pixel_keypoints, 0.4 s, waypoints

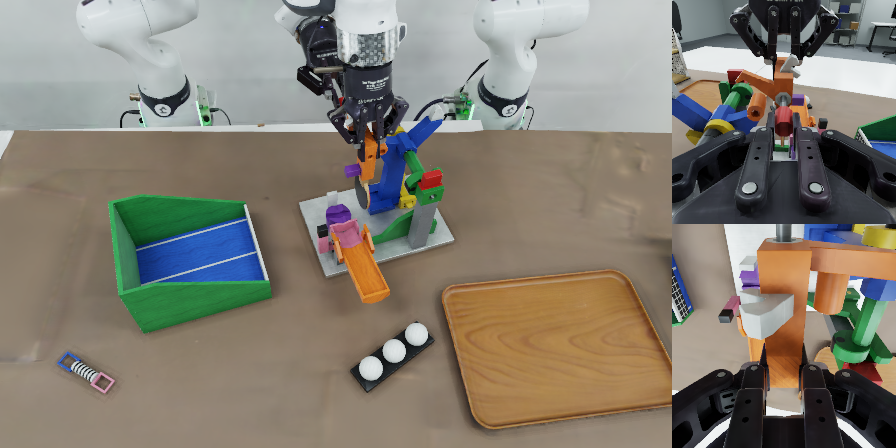R 56 -122 896, 5 76 65, 95 -24 21, 23. L 12 -225 975, 29 89 -35, -95 23 -22, 18. Camera 896, 2 -58 -82

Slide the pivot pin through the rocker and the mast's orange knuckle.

R532295500528395503538391497 L486234510498311515509308511
